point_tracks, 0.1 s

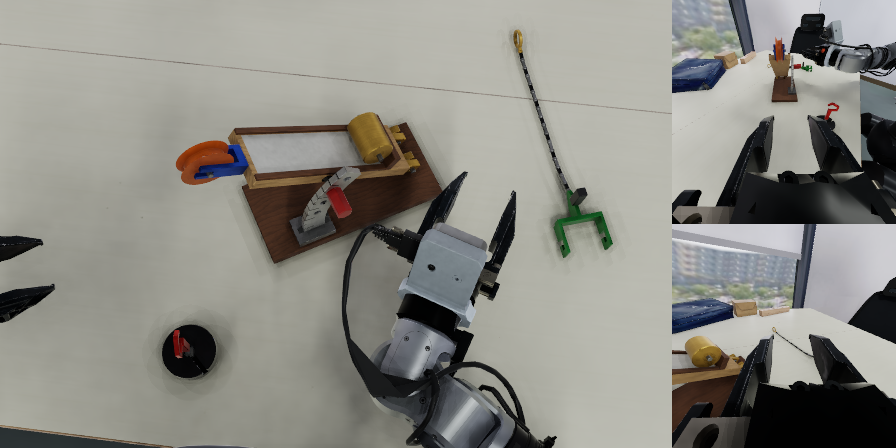R 126 -25 620, 44 -85 29, 90 39 -21, 39. L -244 35 590, 90 -26 35, 38 86 -33, 36. Camera 681, 0 -35 -94
0: (427.4, 319.5, 0.585)
1: (452.3, 180.7, 0.626)
2: (517.7, 207.5, 0.614)
10: (-133.7, 313.9, 0.548)
11: (42.1, 299.1, 0.580)
12: (25.1, 237.9, 0.599)

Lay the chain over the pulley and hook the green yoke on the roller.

0: (435.0, 289.3, 0.588)
1: (489.5, 177.4, 0.645)
2: (540.3, 215.0, 0.634)
10: (-133.5, 313.9, 0.548)
11: (42.3, 299.5, 0.580)
12: (25.2, 237.7, 0.599)
